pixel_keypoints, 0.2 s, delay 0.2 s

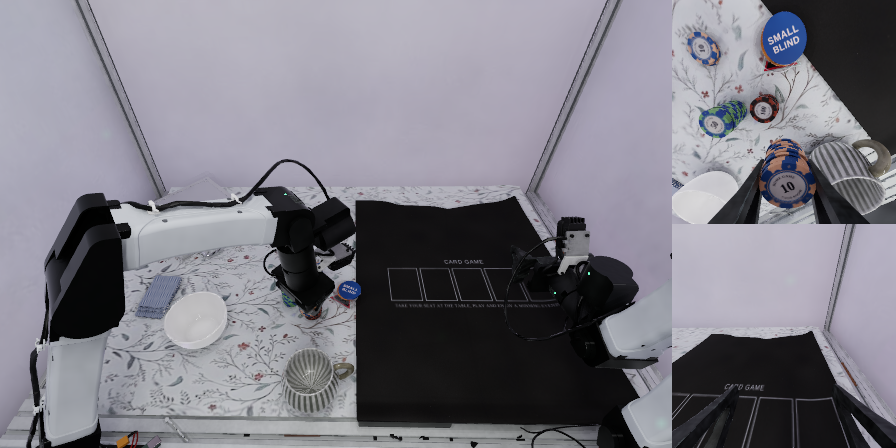R 418 55 753, -4 -56 83, 100 -3 3, 95. L -54 152 694, 6 67 74, 70 50 -51, 41. Camera 680, -2 -74 -67

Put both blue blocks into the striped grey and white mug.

R733600500 L460597397480670406467638410
